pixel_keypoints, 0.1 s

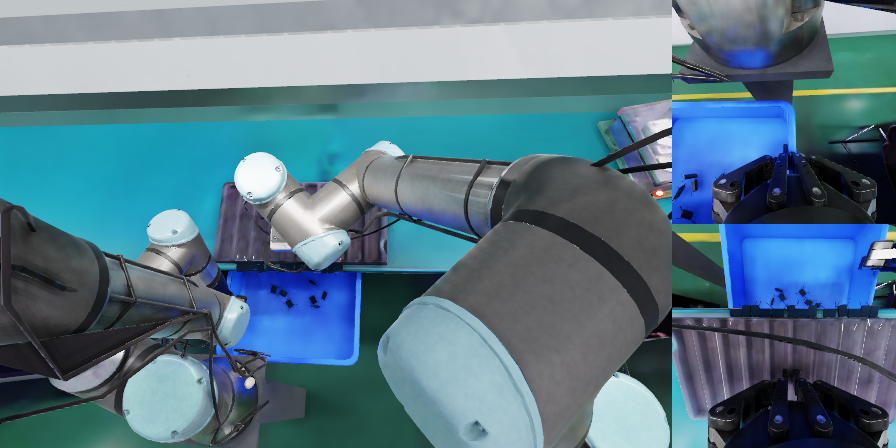R -78 -9 928, 11 19 98, -99 0 11, 12. L -240 216 957, 14 68 72, -99 2 17, 5. Camera 867, -9 -39 -92

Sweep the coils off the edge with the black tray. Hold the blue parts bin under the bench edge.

R451480494469498496459498494 L374599500389644499397644501
